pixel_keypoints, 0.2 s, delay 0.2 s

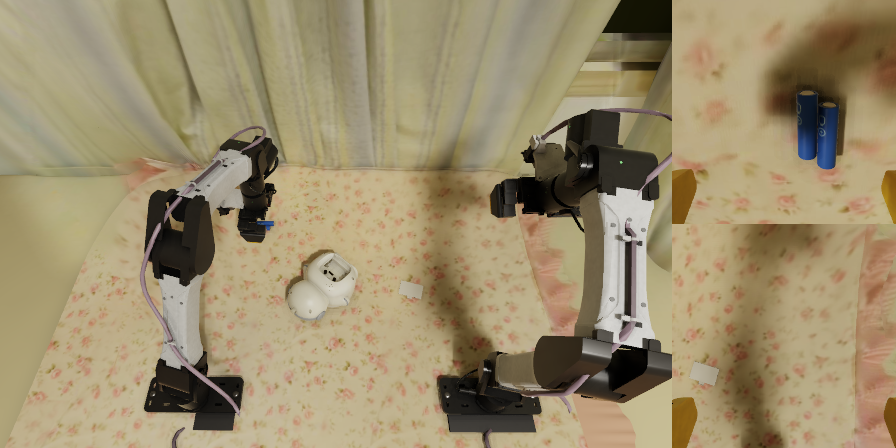R 358 -37 727, -1 12 99, 100 -2 1, 94. L -198 -8 1000, -5 55 83, 5 -83 56, 94. Camera 877, -1 -57 -82

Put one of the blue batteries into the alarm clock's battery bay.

R727452500 L419453502428469504421526497
